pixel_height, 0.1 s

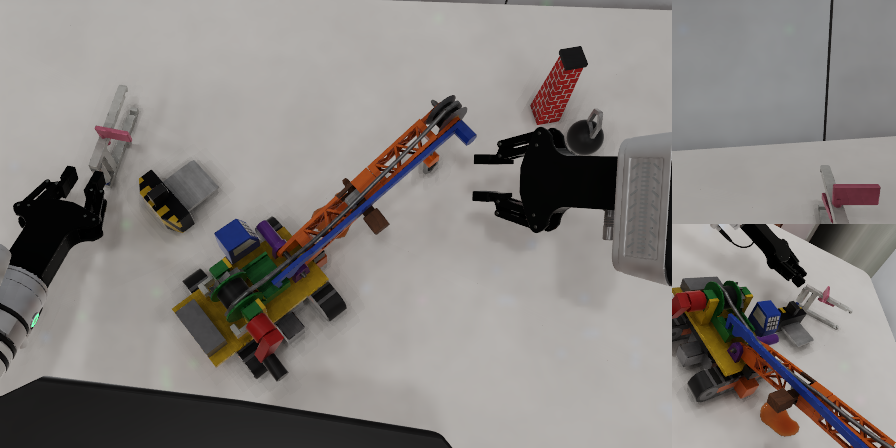R 142 595 288, -69 64 35, 2 -46 89, 27. L -272 693 330, 19 34 92, 98 0 -20, 24. Camera 756, 0 93 38, 100 0 0

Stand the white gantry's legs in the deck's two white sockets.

R476209123495502508501 L082182064500500500499
